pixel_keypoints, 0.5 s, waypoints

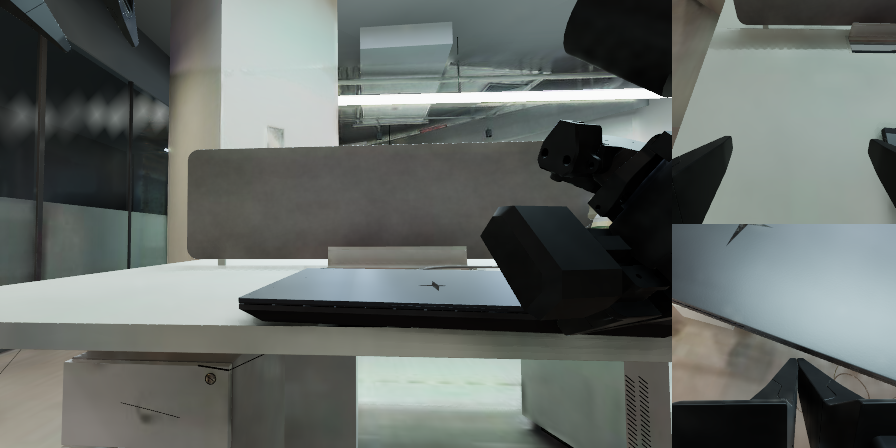R 170 70 255, -16 71 69, 98 0 22, 0. L -292 -225 435, 8 66 75, 100 -2 -9, 86. Camera 77, -1 -100 4

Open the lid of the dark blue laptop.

R895443424741649447763646452 L189092500
